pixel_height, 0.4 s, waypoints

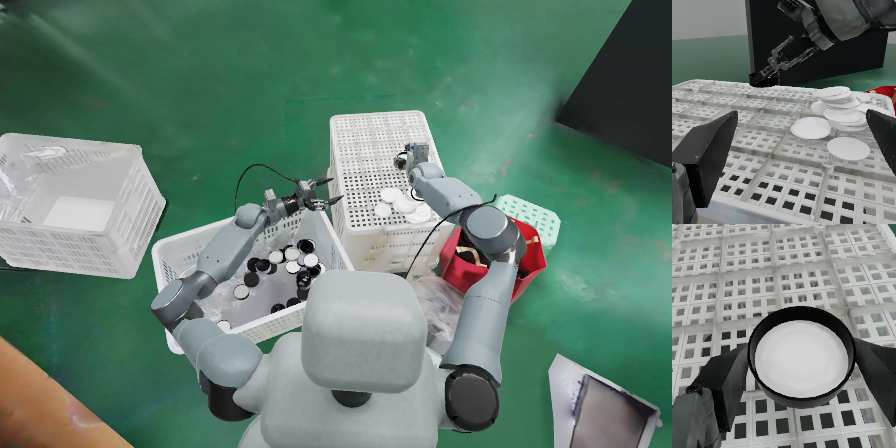R 282 1072 987, -3 60 80, 100 0 4, 63. L 28 1019 804, 90 -1 43, 43 1 -90, 77. Camera 1496, 2 84 54, 100 -2 0

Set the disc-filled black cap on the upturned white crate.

R414159385502507500490 L336189474499500500501
